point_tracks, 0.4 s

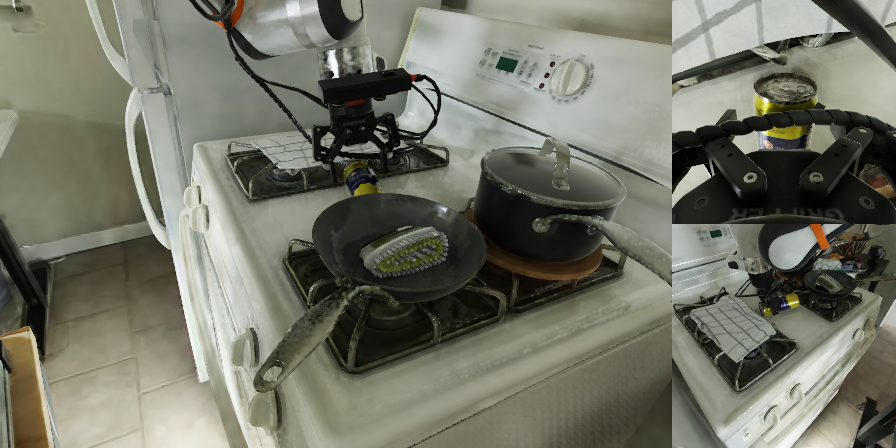R 43 -81 728, 15 92 36, 98 -20 10, 89. Camera 351, 3 -85 -53
0: (351.2, 110.3, 0.684)
1: (330.4, 184.3, 0.722)
2: (389.2, 173.2, 0.733)

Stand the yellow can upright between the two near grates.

0: (351.1, 115.4, 0.681)
1: (330.6, 189.3, 0.721)
2: (389.5, 177.8, 0.731)
